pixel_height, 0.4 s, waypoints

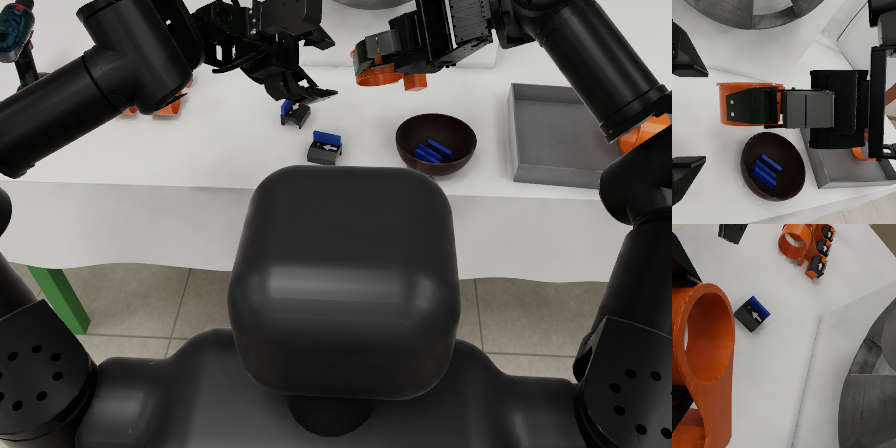R 54 525 811, -51 69 51, 85 32 42, 75. L -20 503 772, 70 55 46, 6 60 -80, 69. Camera 685, -1 74 68, 100 2 0

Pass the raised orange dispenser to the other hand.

R373068160500501501459 L331064194507495499501
